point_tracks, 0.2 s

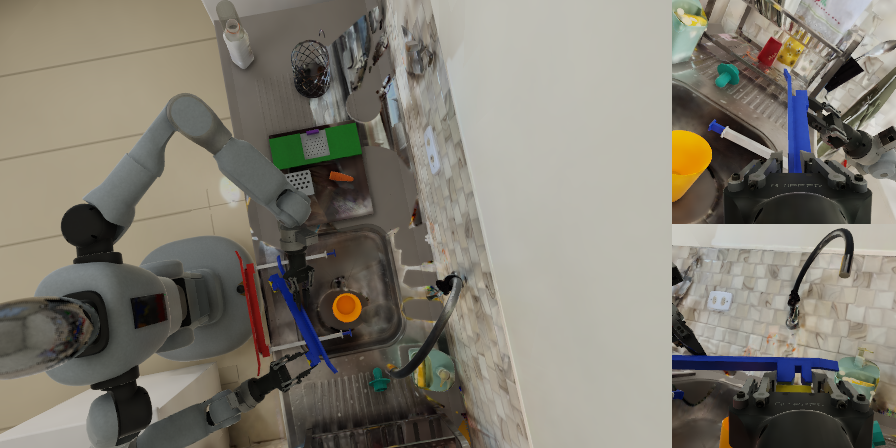R -73 386 1298, 86 -51 -10, 47 84 -28, 42. L -95 239 1316, 9 96 27, -78 24 -58, 21. Camera 1456, 1 -9 -100
0: (275.1, 379.1, 1.310)
1: (305.7, 349.3, 1.307)
2: (315.4, 369.3, 1.289)
10: (298.2, 268.0, 1.284)
11: (297.1, 309.1, 1.305)
12: (308.8, 304.2, 1.328)

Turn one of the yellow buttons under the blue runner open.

0: (275.1, 379.1, 1.310)
1: (308.9, 356.0, 1.301)
2: (312.1, 362.5, 1.295)
10: (298.5, 270.2, 1.287)
11: (297.4, 311.1, 1.308)
12: (309.0, 306.2, 1.332)
